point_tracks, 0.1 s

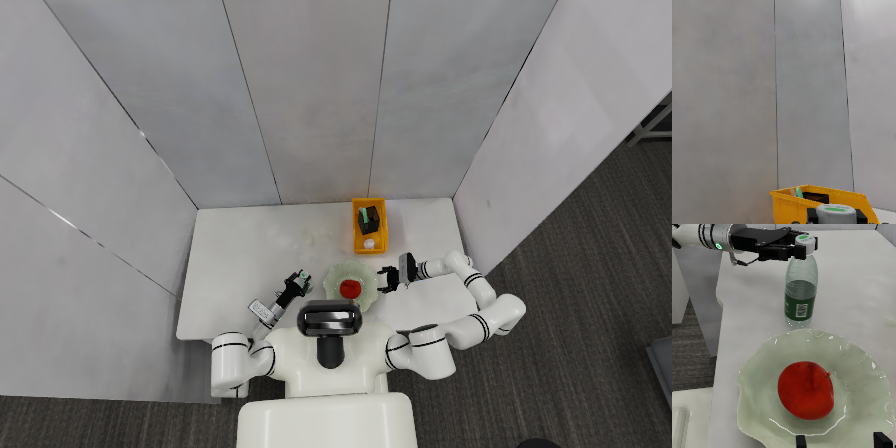R 171 213 1314, -66 29 69, 5 -90 43, 58. L -118 193 1293, 62 -75 23, 78 56 -27, 31. Camera 1400, -1 -47 -88
0: (407.0, 274.7, 1.231)
1: (381.5, 291.0, 1.298)
2: (381.5, 270.8, 1.331)
10: (282.9, 302.4, 1.266)
11: (309.3, 280.4, 1.286)
12: (298.9, 272.1, 1.300)

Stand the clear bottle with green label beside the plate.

0: (407.0, 274.7, 1.231)
1: (381.5, 291.1, 1.298)
2: (381.5, 270.7, 1.331)
10: (283.4, 303.7, 1.267)
11: (306.3, 279.0, 1.289)
12: (302.2, 275.7, 1.295)
